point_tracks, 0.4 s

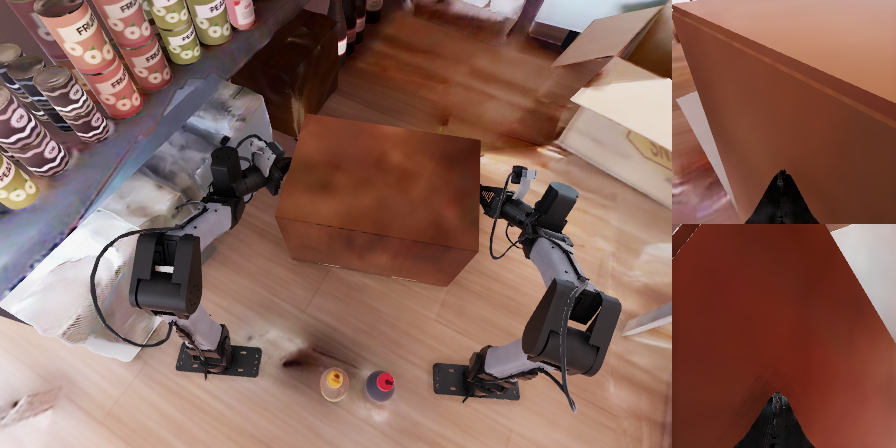R 349 -86 918, -61 -54 58, 69 -1 72, 0. L -109 -158 936, 77 -44 45, 61 73 -33, 0. Camera 975, 1 -48 -88
0: (520.1, 214.6, 0.848)
1: (474.9, 189.0, 0.911)
2: (478.3, 189.4, 0.925)
10: (251.2, 180.0, 0.882)
11: (295.1, 164.1, 0.933)
12: (290.6, 158.8, 0.939)

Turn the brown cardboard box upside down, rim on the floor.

0: (526.0, 217.0, 0.834)
1: (479.3, 191.2, 0.896)
2: (482.9, 191.3, 0.910)
10: (252.6, 180.6, 0.881)
11: (296.8, 164.8, 0.930)
12: (292.3, 159.4, 0.937)
